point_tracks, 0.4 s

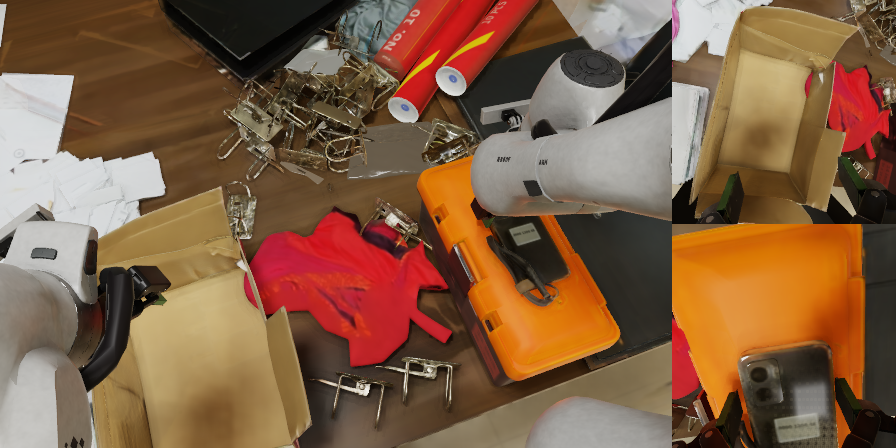R 278 -14 975, -1 46 89, 95 -26 14, 87. L -236 113 695, 4 16 99, 74 -67 8, 88. Camera 1049, 0 -46 -89
0: (532.8, 174.8, 0.869)
1: (479.9, 223.8, 0.968)
2: (541.5, 206.3, 0.983)
10: (79.6, 324.5, 0.577)
11: (163.6, 291.8, 0.699)
12: (91.1, 356.7, 0.691)

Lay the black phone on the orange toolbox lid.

0: (545.2, 153.3, 0.817)
1: (488.0, 207.5, 0.916)
2: (553.2, 189.1, 0.931)
10: (79.7, 324.4, 0.577)
11: (163.6, 291.6, 0.699)
12: (91.4, 356.5, 0.691)
